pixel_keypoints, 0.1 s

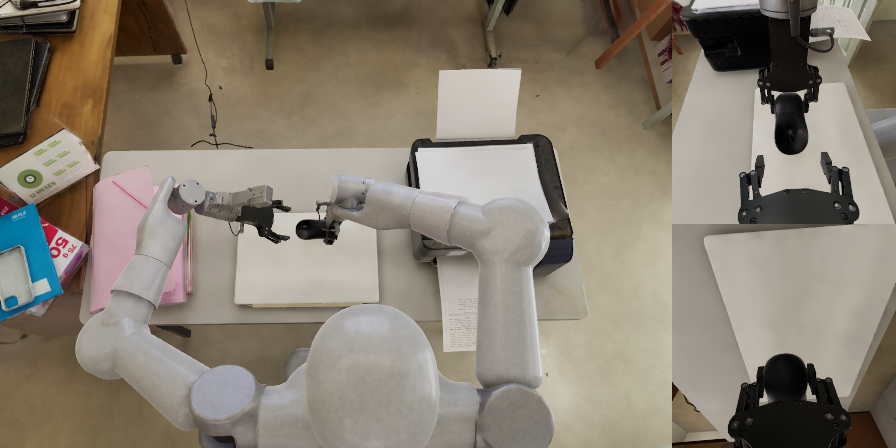R -19 13 1260, -20 33 92, -1 94 -34, 50. L -129 -2 1228, 79 21 57, 0 94 -34, 69. Camera 1328, -1 -34 -94

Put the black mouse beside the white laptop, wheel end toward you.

R502483500493501495492515506 L406483501449527500450473502
